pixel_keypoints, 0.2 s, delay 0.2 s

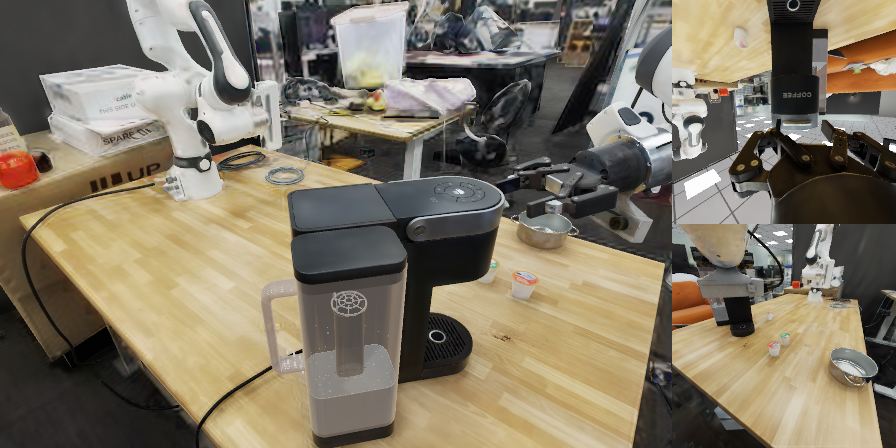R 254 -36 532, -96 29 -4, 18 46 -87, 74. Camera 529, -3 -87 -50

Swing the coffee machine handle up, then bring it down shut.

R742428500648442497684483499
